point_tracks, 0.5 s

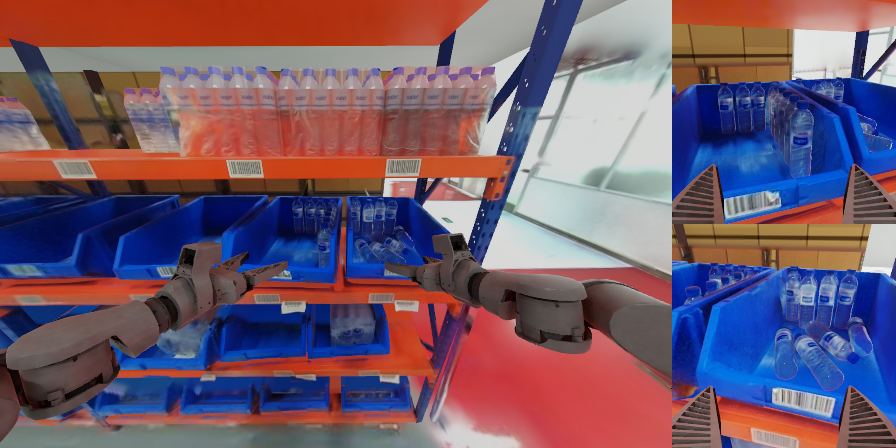R 215 118 587, -21 2 98, 97 -10 21, 119. L -197 101 534, 33 -16 93, 94 13 -31, 119. Base. Camera 565, 0 -91 -41
0: (434.4, 271.4, 0.470)
1: (385.6, 266.0, 0.573)
2: (426.6, 259.5, 0.602)
10: (228.2, 278.8, 0.422)
11: (286.6, 265.3, 0.512)
12: (245.1, 255.7, 0.555)
base: (0.000, 0.000, 0.000)

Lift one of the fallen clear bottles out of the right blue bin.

0: (434.4, 271.5, 0.470)
1: (385.6, 266.1, 0.573)
2: (426.6, 259.6, 0.602)
10: (228.1, 278.7, 0.422)
11: (286.6, 265.3, 0.512)
12: (245.1, 255.7, 0.555)
base: (0.026, -0.001, 0.000)
